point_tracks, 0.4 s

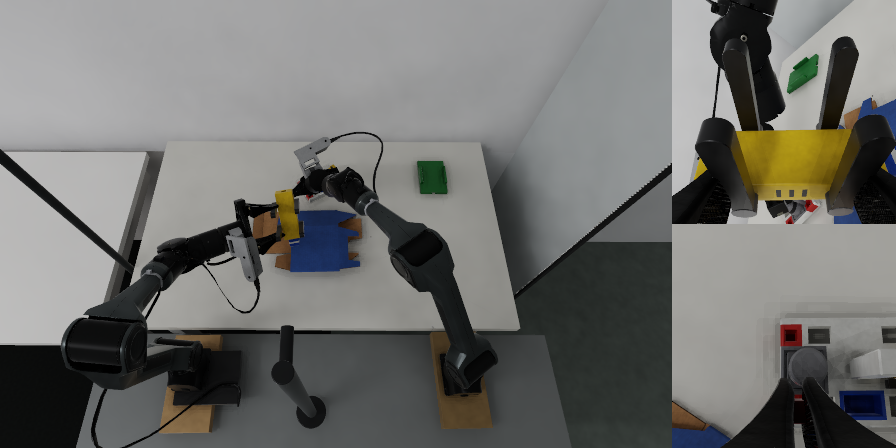R -77 -110 1139, -30 -1 96, 84 -47 26, 9. L -140 -6 917, 82 -32 47, 15 92 36, 68. Camera 1014, 0 -48 -88
0: (319.7, 180.9, 1.024)
1: (304.3, 187.3, 1.135)
2: (313.3, 182.7, 1.143)
10: (224.0, 239.3, 0.860)
11: (278.2, 239.0, 0.933)
12: (270.4, 203.4, 0.901)

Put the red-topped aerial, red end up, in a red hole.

0: (320.0, 183.5, 1.030)
1: (306.3, 189.2, 1.142)
2: (312.4, 186.0, 1.147)
10: (224.0, 239.3, 0.860)
11: (277.1, 233.7, 0.928)
12: (271.7, 209.2, 0.906)
